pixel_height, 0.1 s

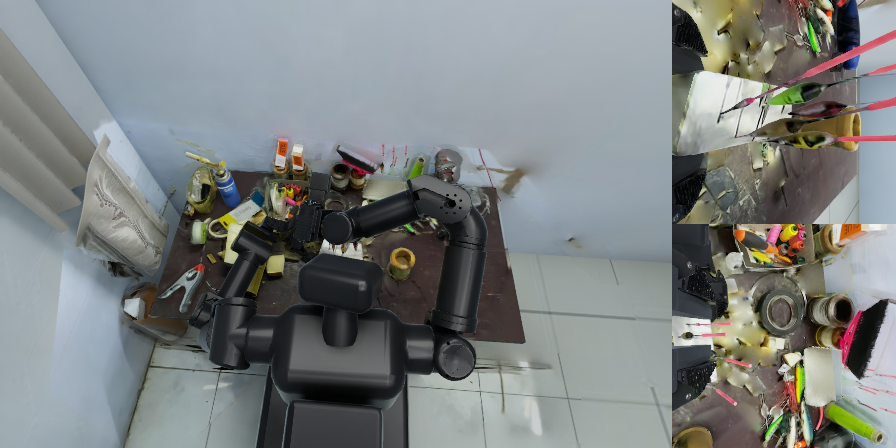R -14 997 596, 20 83 53, 96 -7 -26, 24. L -17 1224 600, 86 50 -10, -11 0 -99, 63. Camera 1260, 1 86 50, 100 -1 0

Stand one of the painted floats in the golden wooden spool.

R330219258500500500499 L329251036500500500459
